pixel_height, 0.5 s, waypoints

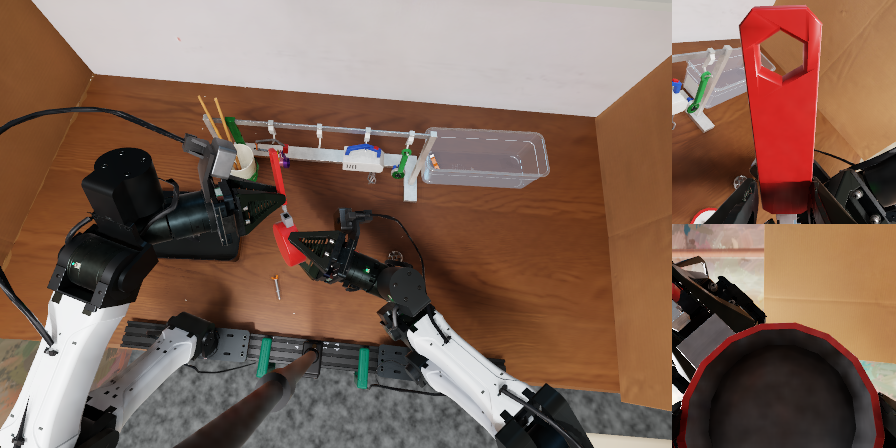R -64 540 161, -92 -25 32, -24 97 8, 76. L -87 460 211, 90 25 35, 44 -54 -72, 22. Camera 871, 1 94 34, 100 -1 0

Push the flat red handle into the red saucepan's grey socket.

R294244331500500500458 L273197409498497501478
